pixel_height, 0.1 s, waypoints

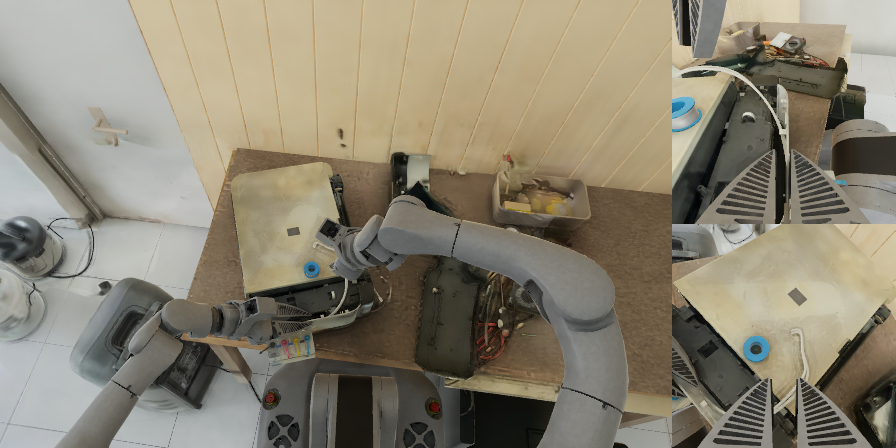R 13 1049 499, -22 92 33, 53 -17 83, 27. L -64 1149 383, 76 62 21, 23 5 -97, 14. Camera 1277, 1 87 50, 100 -1 0

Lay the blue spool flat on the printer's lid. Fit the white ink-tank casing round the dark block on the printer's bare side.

R350259225500514502501 L305322125499501501501
